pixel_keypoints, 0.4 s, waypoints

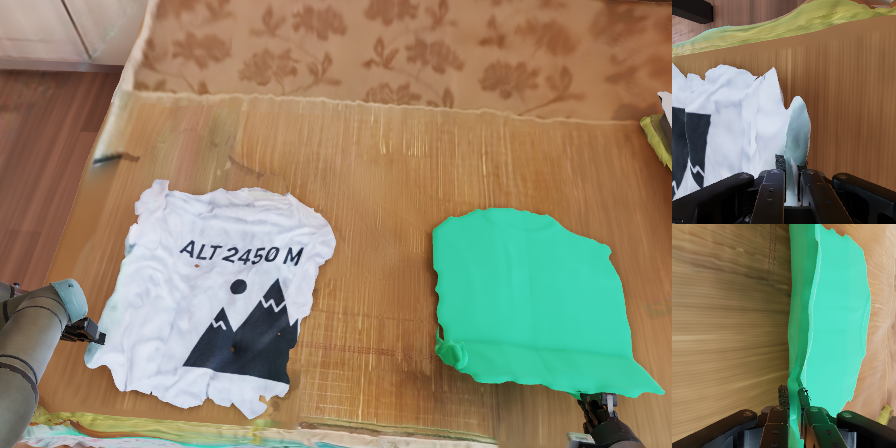R 481 339 1090, 6 -26 96, 6 -96 -27, 9. L -498 242 1198, 54 44 71, -84 21 51, 9. Camera 1257, 0 -50 -86

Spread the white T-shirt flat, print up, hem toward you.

R768831520743779517744767519 L211636515259666510265665514
